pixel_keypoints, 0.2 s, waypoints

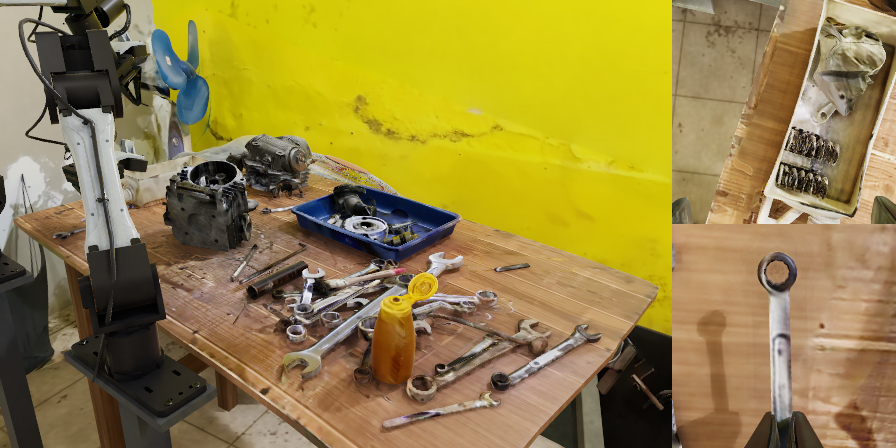R -440 -28 1098, 6 88 46, 81 23 -55, 7. L -458 -272 1249, 18 67 72, 91 16 -37, 69. Camera 463, 1 -92 -39

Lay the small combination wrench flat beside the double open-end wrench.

R252418510268502508273506511 L263239500304313502274310500
